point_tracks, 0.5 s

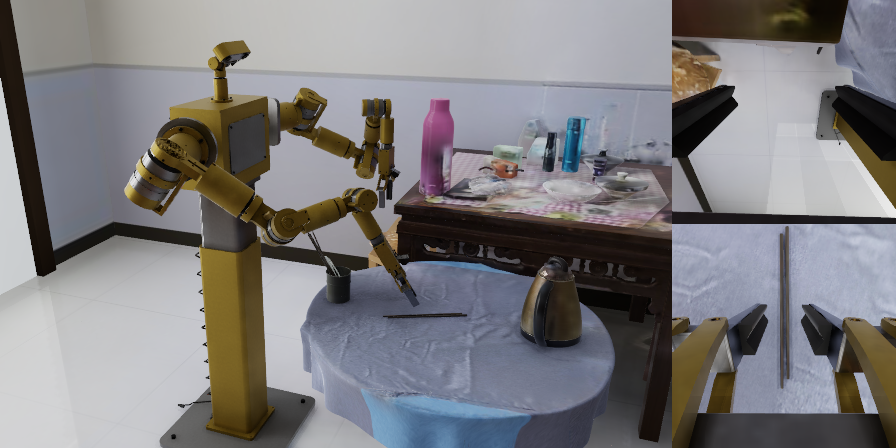R 236 227 1872, 51 80 33, 4 35 -93, 37. L 191 -73 2354, 1 94 34, -33 32 -89, 91. Camera 920, 0 -94 -34
0: (394.6, 267.6, 1.833)
1: (411.7, 293.8, 1.899)
2: (414.7, 302.4, 1.845)
10: (386.2, 174.9, 2.314)
11: (381.7, 209.3, 2.305)
12: (389.2, 200.8, 2.404)

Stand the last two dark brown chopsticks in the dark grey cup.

0: (394.0, 279.6, 1.847)
1: (411.0, 305.5, 1.911)
2: (413.7, 313.7, 1.862)
10: (386.1, 174.9, 2.314)
11: (381.6, 209.3, 2.305)
12: (389.2, 200.9, 2.404)
